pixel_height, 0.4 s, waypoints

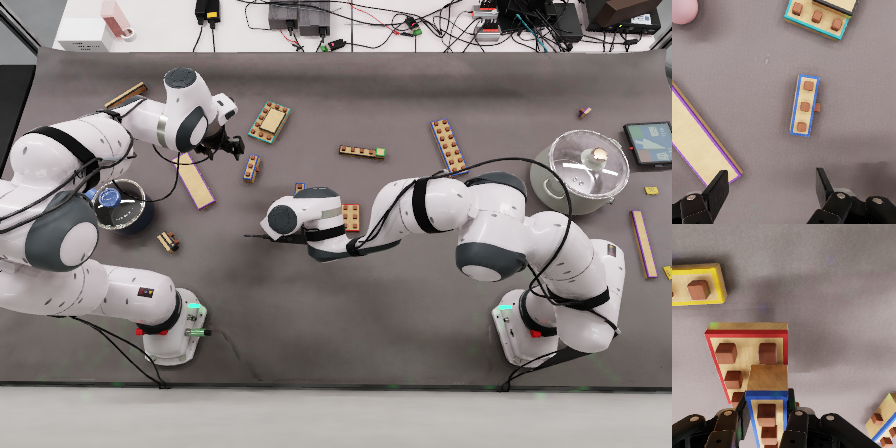R -131 1133 478, 0 88 48, -100 -4 6, 32. L -348 1040 594, 0 100 0, 100 0 -3, 76. Camera 1214, -1 94 34, 100 1 0

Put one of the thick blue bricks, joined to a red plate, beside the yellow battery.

R298208069501497495468 L225157174500500500499
